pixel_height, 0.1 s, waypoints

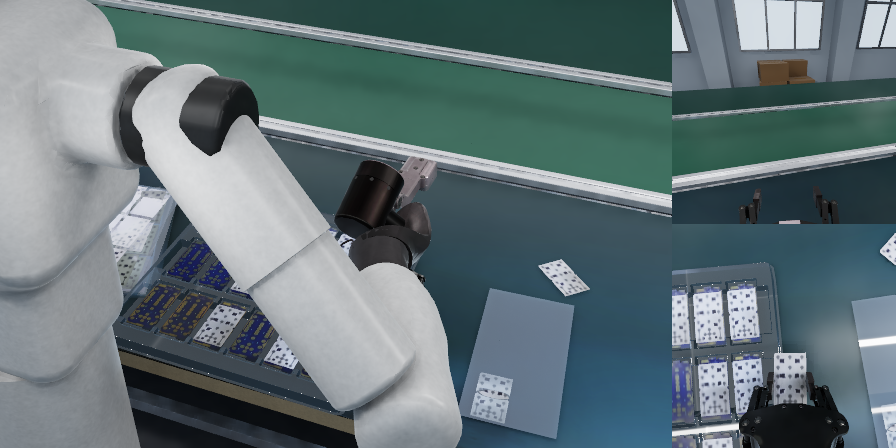R 88 780 865, 20 90 39, 89 0 -45, 43. L -358 656 1274, 46 30 84, 88 -1 -48, 71. Camera 830, 0 60 80, 100 0 0

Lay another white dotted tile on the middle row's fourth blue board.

R374288050501501500496
